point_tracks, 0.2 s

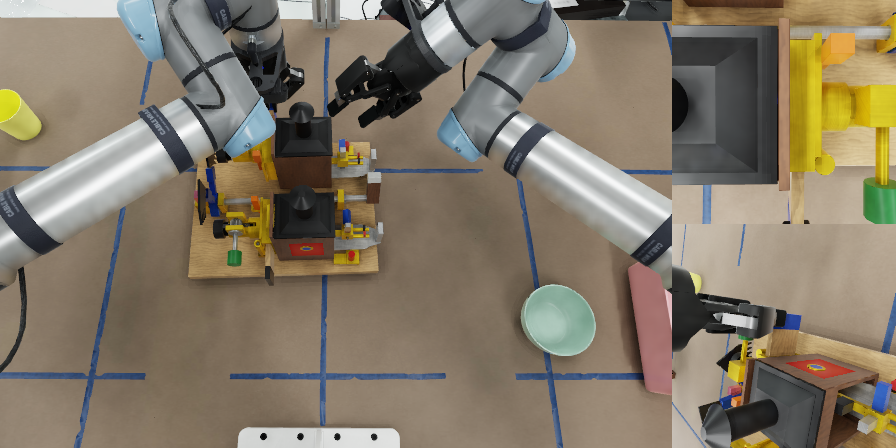R 18 -173 693, -68 41 60, 69 8 72, 71. L -118 -218 793, -2 34 94, -100 3 -3, 8. Camera 796, 1 -35 -94
0: (406.0, 69.2, 0.620)
1: (327.5, 108.1, 0.660)
2: (365.6, 123.0, 0.726)
10: (262.1, 59.4, 0.680)
11: (263.8, 105.1, 0.792)
12: (279.2, 104.8, 0.793)

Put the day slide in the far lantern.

0: (406.0, 69.1, 0.620)
1: (327.4, 108.0, 0.660)
2: (365.7, 123.1, 0.726)
10: (262.4, 63.3, 0.681)
11: (266.1, 108.4, 0.794)
12: (277.3, 108.2, 0.795)
